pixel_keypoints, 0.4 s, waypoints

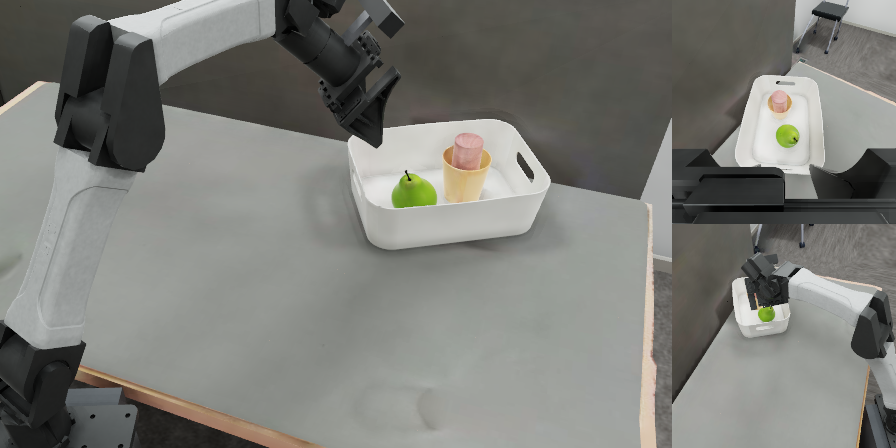R 43 -137 977, 69 43 58, 25 61 -75, 73. Camera 688, 0 -77 -64

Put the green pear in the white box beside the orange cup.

done
